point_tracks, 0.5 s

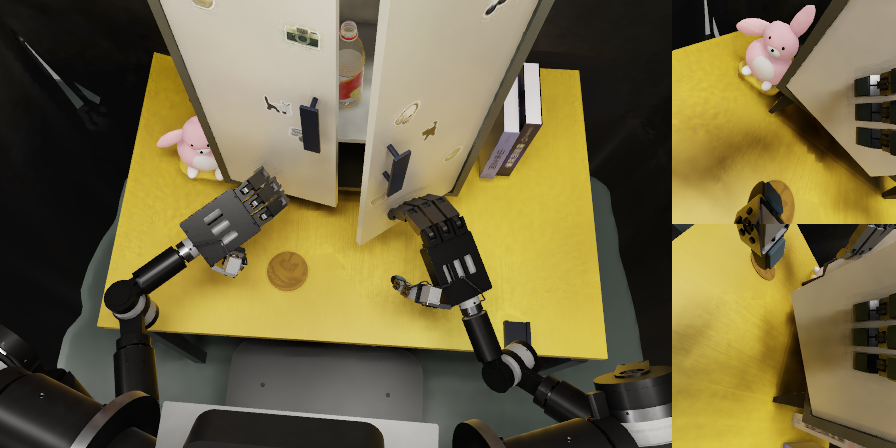R 143 70 1218, -38 10 92, -25 94 -21, 111, tips -110 -43 143, -156 -167 130, -132 -190 131, -105 -209 123. L -195 11 1258, -19 3 98, 26 -96 8, 114, tips -112 41 144, -161 174 130, -137 197 129, -106 210 122. Camera 1382, 0 -35 -94
0: (434.5, 254.3, 1.108)
1: (411.1, 227.9, 1.232)
2: (396.9, 287.9, 1.205)
3: (-0.110, -0.043, 0.143)
4: (-0.156, -0.167, 0.130)
5: (-0.132, -0.190, 0.131)
6: (-0.105, -0.209, 0.123)
10: (248.5, 227.4, 1.141)
11: (254.5, 199.2, 1.264)
12: (237.4, 258.7, 1.253)
13: (-0.112, 0.041, 0.144)
14: (-0.161, 0.174, 0.130)
15: (-0.137, 0.197, 0.129)
16: (-0.106, 0.210, 0.122)

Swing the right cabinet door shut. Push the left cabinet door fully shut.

0: (425.0, 240.8, 1.119)
1: (403.0, 218.5, 1.245)
2: (389.2, 277.0, 1.213)
4: (-0.156, -0.167, 0.131)
6: (-0.105, -0.208, 0.124)
10: (256.8, 222.9, 1.145)
11: (262.9, 197.3, 1.271)
12: (251.6, 257.7, 1.257)
16: (-0.105, 0.209, 0.122)
